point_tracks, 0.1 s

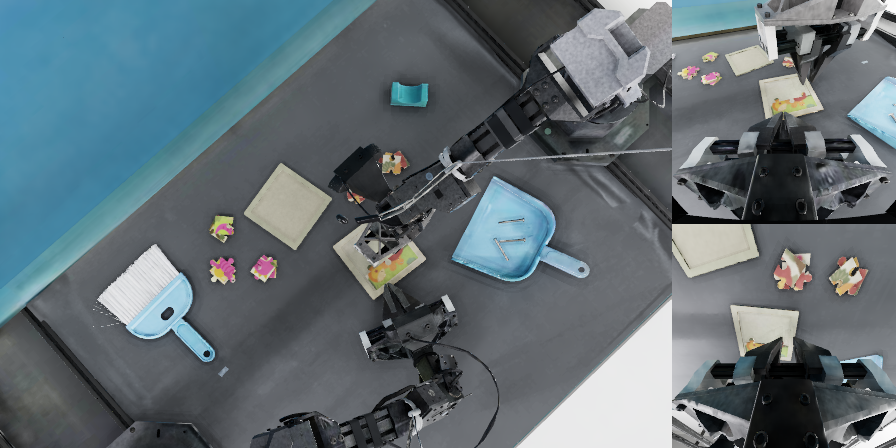R 97 10 1384, -1 17 98, 72 -68 13, 16. L 86 106 1380, -35 -73 59, 92 -39 6, 0. Camera 1396, 0 -16 -99
0: (403.2, 216.6, 1.266)
1: (388.4, 237.8, 1.382)
2: (404.4, 222.4, 1.386)
10: (420.1, 350.9, 1.310)
11: (395.4, 287.7, 1.381)
12: (384.1, 292.6, 1.380)

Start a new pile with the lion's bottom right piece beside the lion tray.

0: (400.9, 225.7, 1.260)
1: (385.3, 246.3, 1.375)
2: (401.8, 231.8, 1.380)
10: (419.6, 349.9, 1.312)
11: (394.0, 287.7, 1.384)
12: (382.7, 292.8, 1.383)
